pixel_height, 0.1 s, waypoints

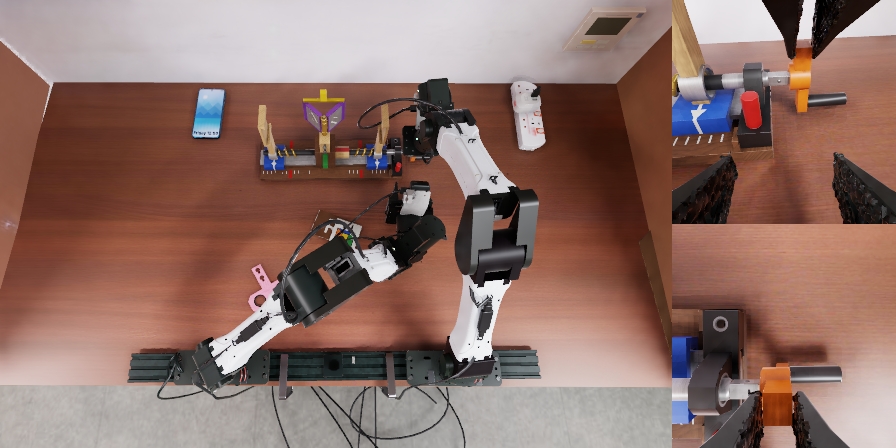R 200 821 475, -1 93 37, 100 0 1, 13. L 178 854 375, 8 25 97, 100 2 -9, 50. Camera 903, 0 95 31, 100 0 0

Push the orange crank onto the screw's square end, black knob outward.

R416146083500500501487 L408188049500501500501
